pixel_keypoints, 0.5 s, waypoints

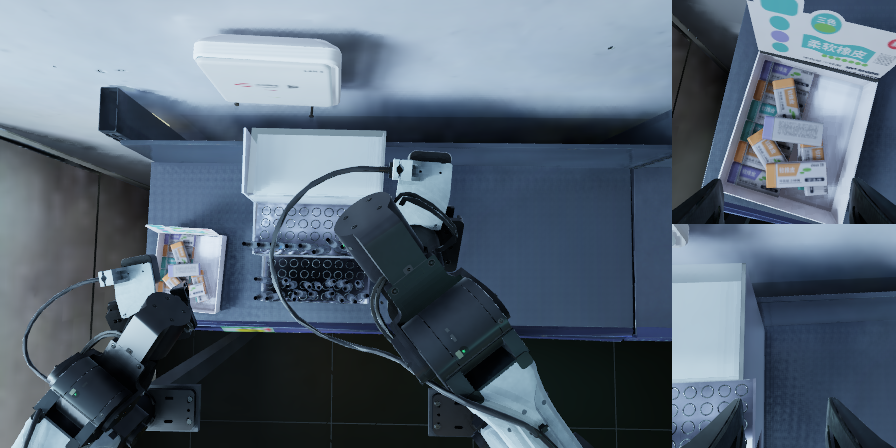R 88 -22 602, 7 -50 86, 100 5 -5, 42. L -270 107 766, -9 -41 91, 98 -20 1, 62. Camera 900, -2 -8 -100

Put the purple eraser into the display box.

R580560495545473495599478496 L308674499
